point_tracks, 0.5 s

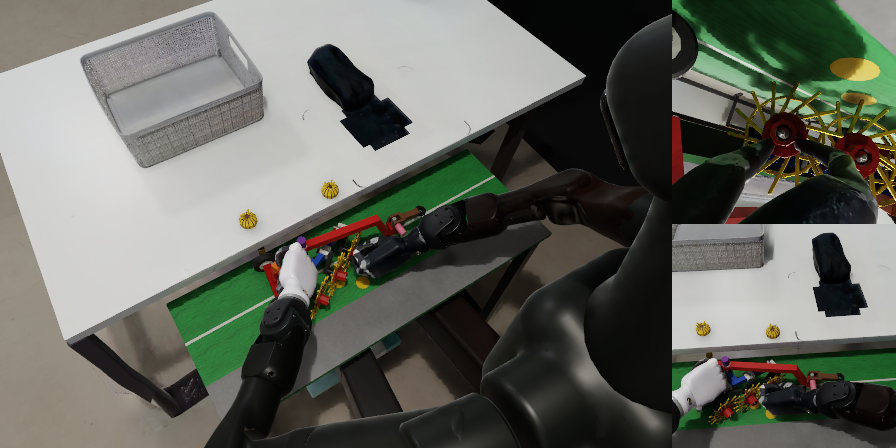R 41 62 1101, -69 -18 70, -46 86 -23, 16, tips 0 92 166, -1 129 182, -14 93 121, -32 100 124, -51 106 119. L -106 104 1041, -55 6 83, 59 -68 44, 14, tips -3 103 162, -4 144 167, 12 111 112, 28 109 113, 48 110 110. Camera 882, 0 -55 -84
0: (398.0, 265.6, 1.017)
1: (358.8, 245.3, 1.105)
2: (351.4, 259.7, 1.097)
3: (0.000, 0.092, 0.166)
4: (-0.001, 0.129, 0.182)
5: (-0.014, 0.093, 0.121)
6: (-0.032, 0.100, 0.124)
7: (-0.051, 0.106, 0.119)
10: (314.6, 276.4, 0.941)
11: (289.9, 268.7, 1.048)
12: (279.2, 280.8, 1.033)
13: (-0.003, 0.103, 0.162)
14: (-0.004, 0.144, 0.167)
15: (0.012, 0.111, 0.112)
16: (0.028, 0.109, 0.113)
17: (0.048, 0.110, 0.110)

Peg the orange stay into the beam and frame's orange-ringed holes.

0: (398.0, 265.6, 1.017)
1: (357.1, 248.5, 1.103)
2: (353.0, 256.5, 1.098)
4: (-0.001, 0.130, 0.182)
10: (321.6, 273.9, 0.918)
11: (296.6, 264.9, 1.027)
12: (284.0, 279.2, 1.009)
